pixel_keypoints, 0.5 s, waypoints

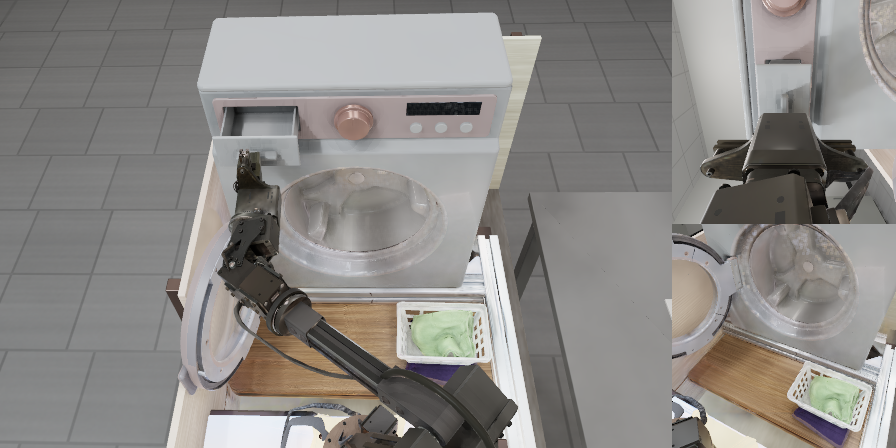R -98 -73 689, 0 -79 61, 4 61 79, 7. Camera 927, -4 -60 -80

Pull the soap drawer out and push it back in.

R407522505417393509419411501
